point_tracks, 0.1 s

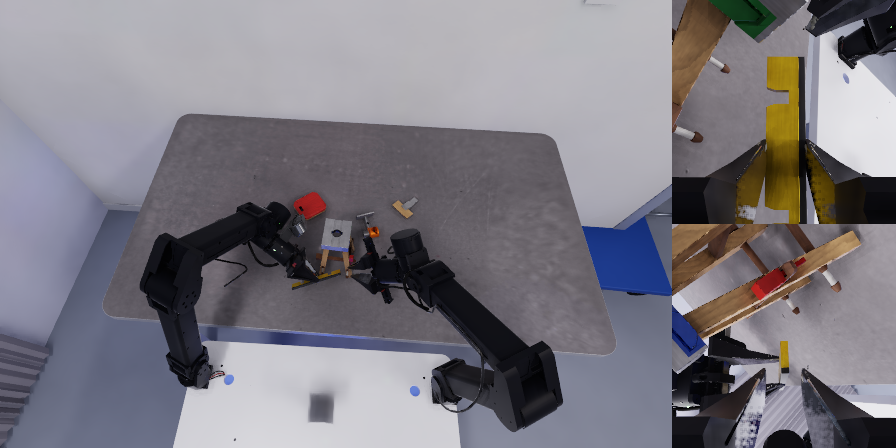R 43 118 900, -74 9 66, 33 91 24, 23. L -55 135 927, 74 63 23, 6 28 -96, 25. Camera 973, 0 -50 -86
0: (394.3, 271.3, 0.820)
1: (350.5, 264.0, 0.894)
2: (355.9, 279.1, 0.905)
10: (277.7, 248.1, 0.899)
11: (314.4, 280.5, 0.905)
12: (314.4, 273.2, 0.948)

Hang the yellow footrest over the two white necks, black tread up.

0: (394.3, 271.4, 0.820)
1: (350.6, 264.4, 0.895)
2: (355.7, 278.7, 0.904)
10: (281.0, 247.1, 0.899)
11: (318.1, 277.4, 0.913)
12: (318.1, 274.3, 0.933)
